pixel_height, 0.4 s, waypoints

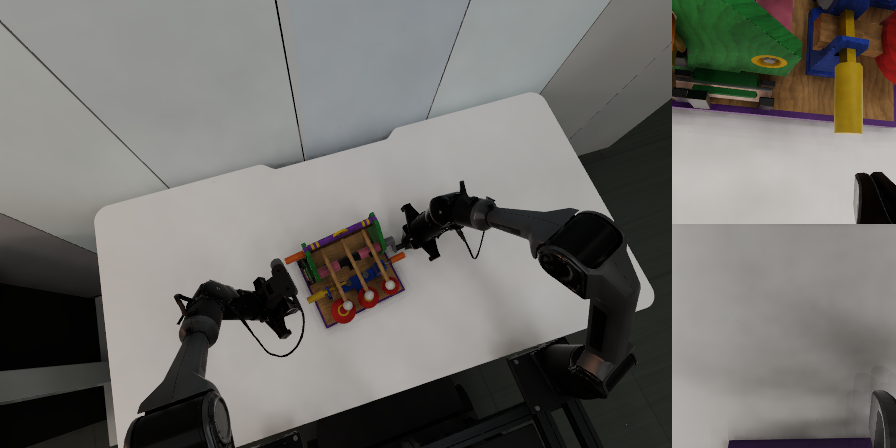R 185 882 234, -22 97 -13, 43 -2 -90, 13. L -92 831 70, 56 83 3, 49 -30 -82, 0. Camera 916, 0 95 31, 100 0 0

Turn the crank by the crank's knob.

R409242033500500500523 L293308085500500501500
